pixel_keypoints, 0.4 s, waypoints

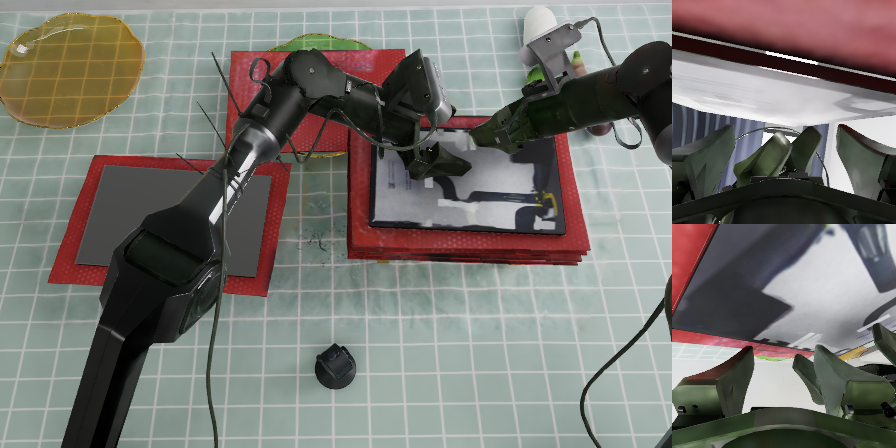R 205 -129 787, -54 6 84, -73 48 -50, 57. L 150 -109 779, 87 23 43, -7 -81 58, 91. Camera 813, -2 -45 -89

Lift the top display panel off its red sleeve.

R730334522669347518637379522 L536346523606347518619437523
